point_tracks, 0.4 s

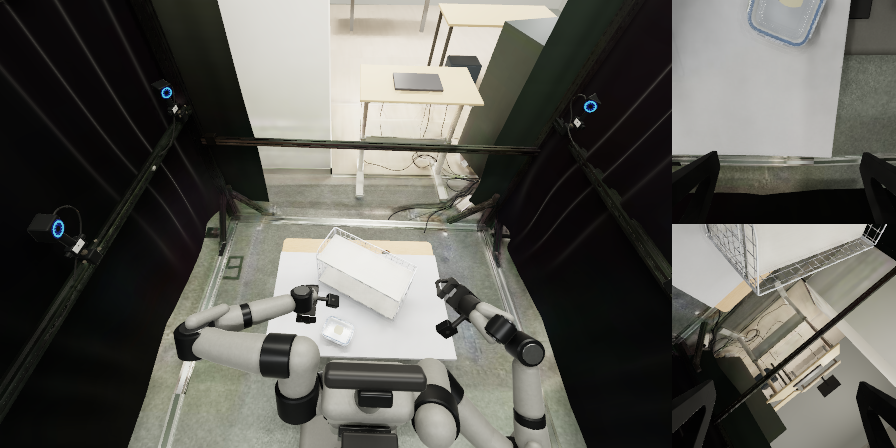R 338 202 883, -20 -18 96, -74 -62 -27, 89. L -99 315 1079, -1 61 79, -4 79 -61, 89. Camera 1291, 0 -62 -79
0: (474.6, 309.8, 0.768)
1: (460.0, 301.3, 0.898)
2: (436.7, 281.1, 0.869)
10: (306.6, 296.2, 0.984)
11: (307.4, 324.7, 1.046)
12: (310.4, 295.9, 1.113)

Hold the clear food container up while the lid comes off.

0: (477.1, 314.2, 0.822)
1: (455.8, 308.9, 0.951)
2: (438.7, 287.2, 0.915)
10: (306.6, 295.4, 0.984)
11: (307.4, 324.0, 1.045)
12: (310.4, 295.1, 1.112)
